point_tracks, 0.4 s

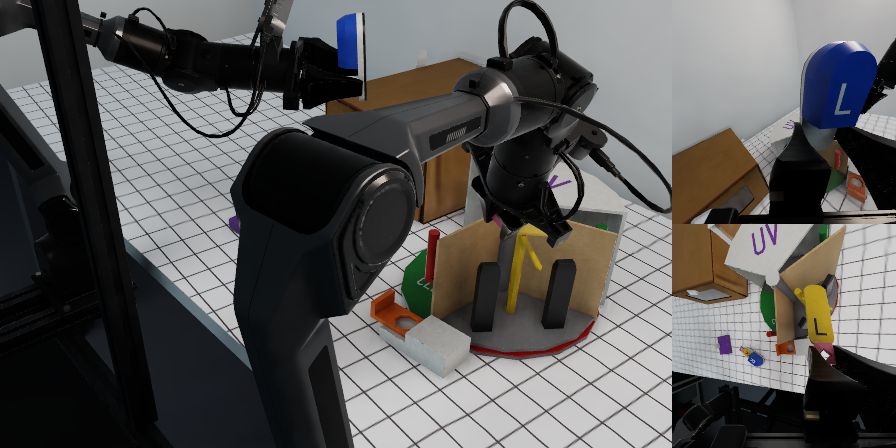R 182 -3 764, 4 50 86, 53 72 -45, 20. L 22 -188 893, 99 9 -5, -10 68 -72, 43. Camera 626, 0 -85 -53
0: (524.6, 156.1, 0.660)
1: (491.8, 208.0, 0.773)
2: (515.0, 234.3, 0.755)
10: (260.1, 68.0, 0.899)
11: (351.6, 88.9, 0.870)
12: (355.6, 62.8, 0.916)

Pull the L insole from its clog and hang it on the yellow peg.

0: (544.4, 177.7, 0.655)
1: (514.8, 228.3, 0.765)
2: (520.5, 244.5, 0.756)
10: (259.9, 77.8, 0.886)
11: (347.3, 107.5, 0.851)
12: (357.2, 75.0, 0.874)
